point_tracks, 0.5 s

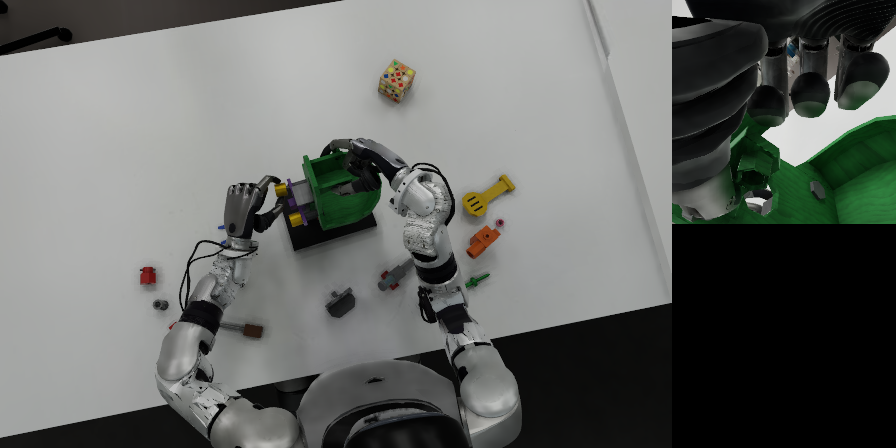R -5 -78 687, -81 34 47, 27 94 -21, 49, tips -11 -71 135, -12 -133 134, 2 -77 89, 16 -82 84, 33 -86 75. L -102 -60 780, 71 -45 53, -21 -87 -45, 24, tips -4 78 133, -7 115 132, 3 80 84, 18 83 80, 32 84 73. Camera 864, 0 -24 -97
0: (400.0, 142.6, 0.630)
1: (327.4, 155.2, 0.694)
2: (338.9, 195.2, 0.680)
3: (-0.011, -0.071, 0.135)
4: (-0.012, -0.133, 0.134)
5: (0.002, -0.077, 0.089)
6: (0.016, -0.082, 0.084)
7: (0.033, -0.086, 0.075)
10: (222.4, 220.5, 0.716)
11: (276.0, 179.4, 0.771)
12: (282.6, 201.4, 0.790)
13: (-0.004, 0.078, 0.133)
14: (-0.007, 0.115, 0.132)
15: (0.003, 0.080, 0.084)
16: (0.018, 0.083, 0.080)
17: (0.032, 0.084, 0.073)

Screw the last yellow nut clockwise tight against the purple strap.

0: (398.7, 143.3, 0.631)
1: (327.4, 160.3, 0.694)
2: (336.8, 191.9, 0.682)
3: (-0.011, -0.070, 0.135)
10: (220.2, 218.7, 0.717)
11: (276.1, 183.0, 0.775)
12: (281.2, 199.0, 0.786)
13: (-0.004, 0.079, 0.133)
14: (-0.006, 0.114, 0.132)
